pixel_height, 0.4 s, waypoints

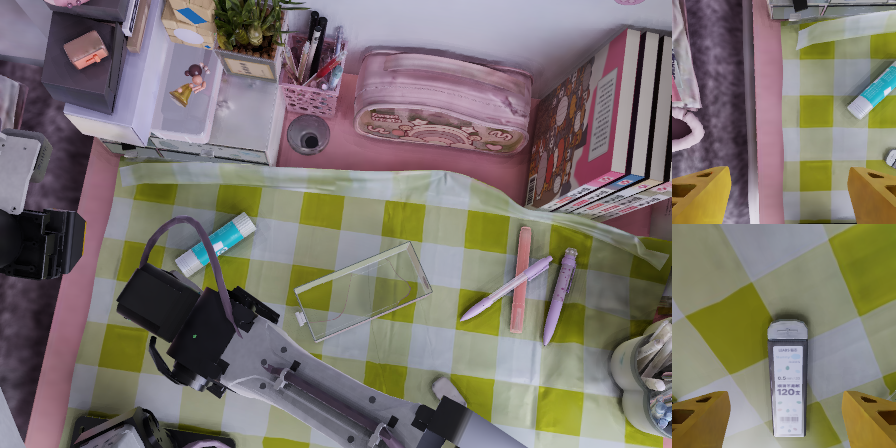R -125 889 59, -8 100 4, 57 1 82, 57. L -305 733 164, 5 95 31, 99 -1 -15, 60. Camera 955, 0 97 22, 100 0 0

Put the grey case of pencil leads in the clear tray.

R234342012494499488499 L035228222500500500499
